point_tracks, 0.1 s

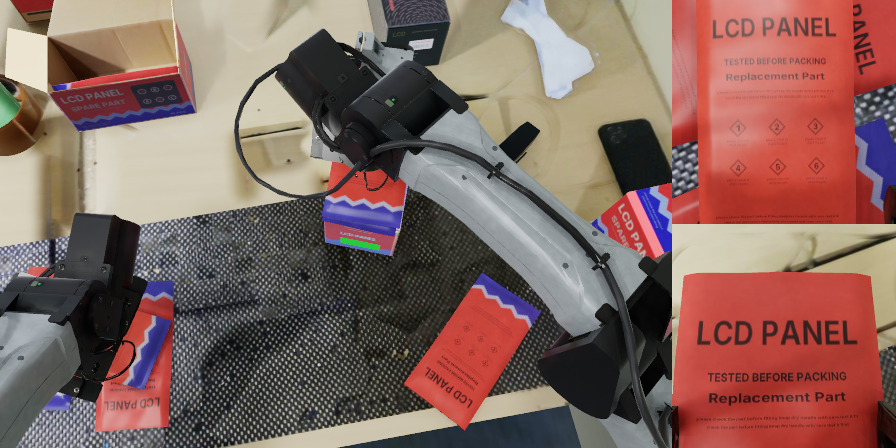R 48 -110 685, 11 -18 98, 99 14 -9, 88. L -297 134 687, -39 24 89, 29 -89 36, 97. Camera 747, 0 -38 -93
0: (370.3, 137.4, 0.568)
1: (331.7, 128.4, 0.690)
2: (419.6, 139.8, 0.681)
10: (93.9, 326.2, 0.580)
11: (114.1, 288.8, 0.708)
12: (71.8, 380.7, 0.666)

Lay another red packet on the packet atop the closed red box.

0: (372.8, 131.3, 0.575)
1: (343.2, 120.3, 0.695)
2: (414.1, 132.2, 0.688)
10: (94.8, 328.8, 0.582)
11: (113.0, 291.2, 0.710)
12: (70.9, 384.0, 0.667)
